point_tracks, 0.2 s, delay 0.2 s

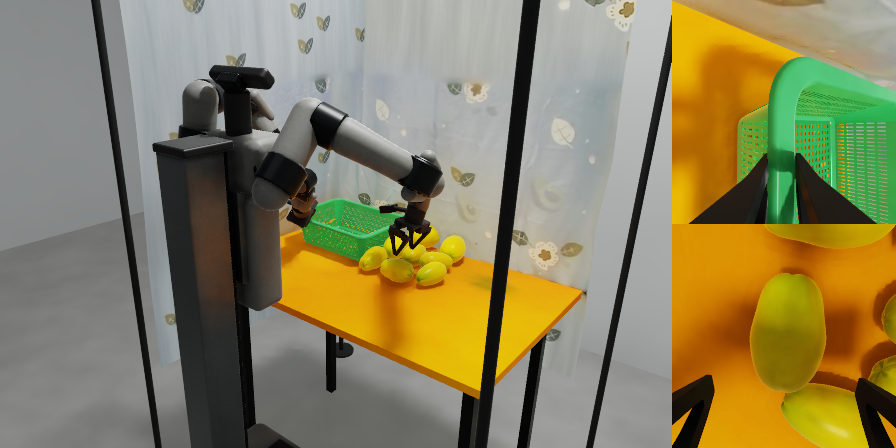R 200 71 1587, -23 90 37, 62 -16 77, 89. L -107 -17 1842, 3 31 95, 48 -84 26, 16. Camera 720, 0 -94 -34
0: (416.1, 211.1, 1.542)
1: (394.4, 252.1, 1.545)
2: (413.9, 244.8, 1.629)
10: (301.3, 206.9, 1.728)
11: (307.1, 214.6, 1.847)
12: (301.9, 223.3, 1.838)

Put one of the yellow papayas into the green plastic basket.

0: (412.5, 221.8, 1.552)
1: (390.6, 262.2, 1.559)
2: (411.0, 254.1, 1.641)
10: (301.3, 207.0, 1.728)
11: (306.6, 215.4, 1.846)
12: (302.4, 222.5, 1.838)
